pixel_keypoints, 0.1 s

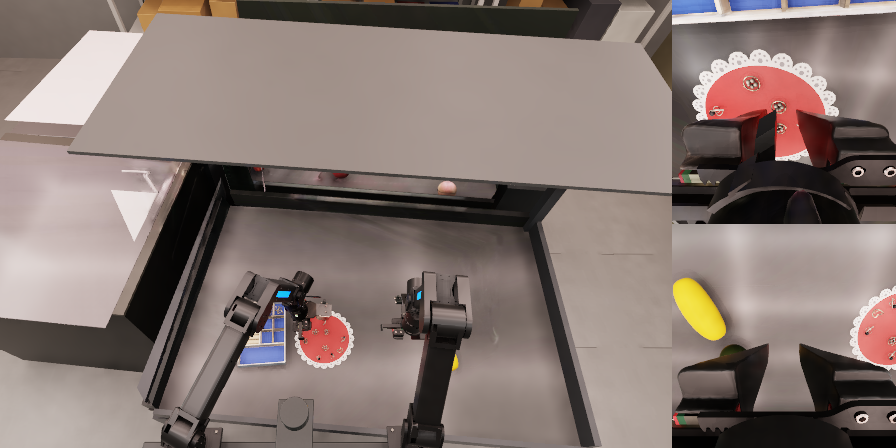R 211 336 1173, -2 59 81, -100 -2 -2, 29. L -96 338 1331, 22 60 77, -2 -78 62, 28. Camera 1344, 2 -57 -82

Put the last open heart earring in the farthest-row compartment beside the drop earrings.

R578645500580668500560668500 L476637488491651486487675482
